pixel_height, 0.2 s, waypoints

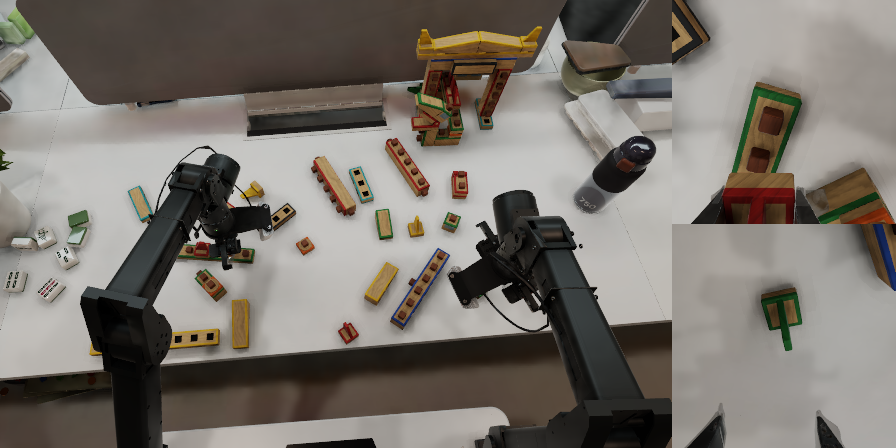R 296 772 289, 15 98 15, -41 -8 91, 44. L -240 830 379, -1 100 0, 21 0 -98, 31. Camera 903, -2 89 46, 100 2 0

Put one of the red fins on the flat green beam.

R500272134501500501500 L229247055500533500489
